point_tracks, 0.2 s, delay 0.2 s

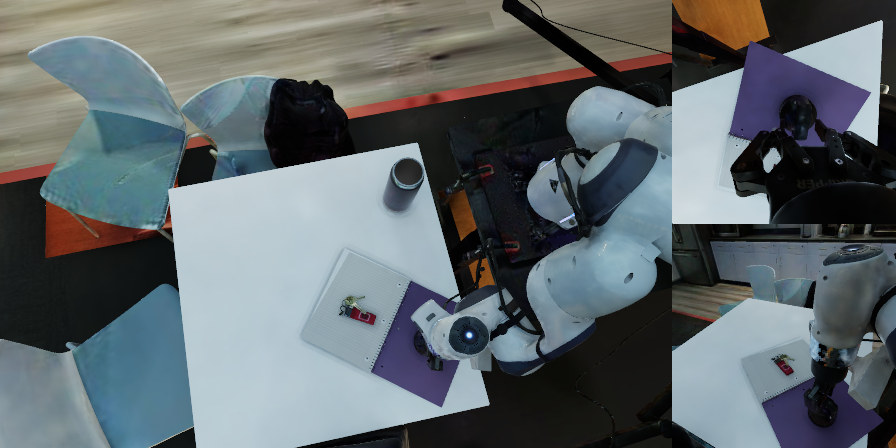R 240 298 1146, 0 27 96, -10 96 -27, 57. Camera 1244, 0 -27 -96
0: (440.7, 339.9, 1.030)
1: (430.9, 325.6, 1.156)
2: (429.6, 356.5, 1.135)

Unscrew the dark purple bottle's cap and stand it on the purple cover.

0: (445.3, 338.5, 0.988)
1: (434.6, 324.0, 1.114)
2: (433.3, 355.7, 1.094)
